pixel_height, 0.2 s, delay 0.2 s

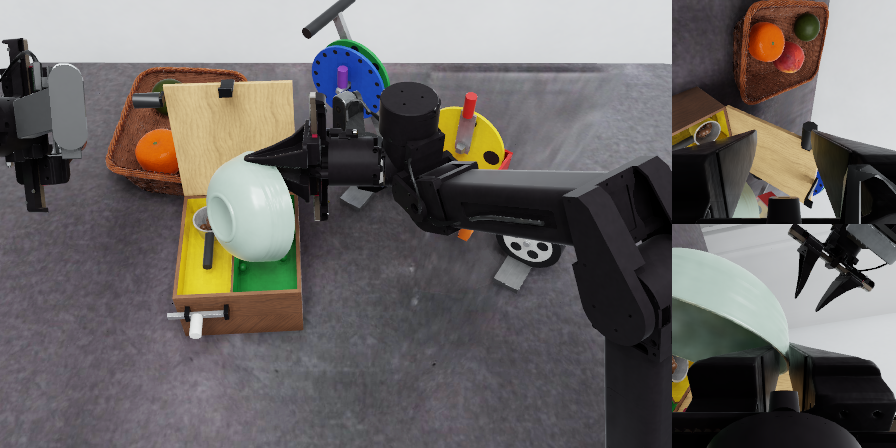R -88 511 508, -100 3 2, -3 -98 18, 6. L -290 475 524, 21 65 73, -5 -73 68, 43. Camera 753, 1 78 63, 100 -1 0

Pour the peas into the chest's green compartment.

R261178251549503474494 L073127278500500500502
